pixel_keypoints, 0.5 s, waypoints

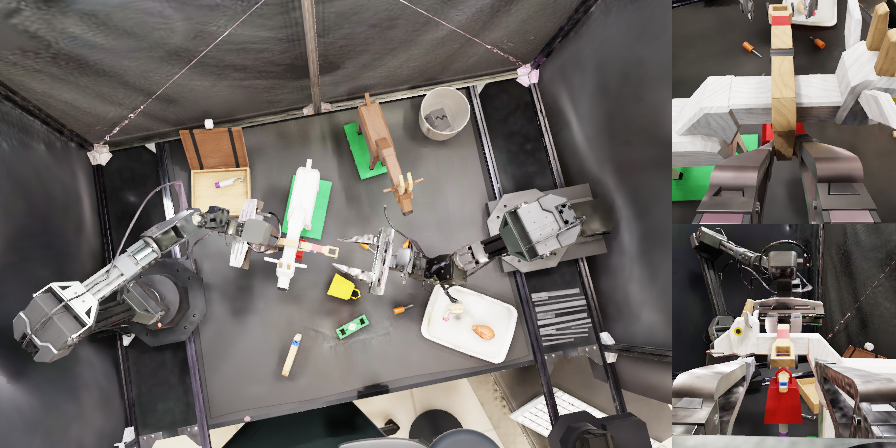R 9 64 1143, -96 -21 -17, 18 -97 15, 50. L -127 43 1176, 70 26 66, -22 96 -15, 13. Camera 1346, 1 -15 -99

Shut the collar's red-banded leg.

R554559501501554502504532498 L401508500444535501445522499
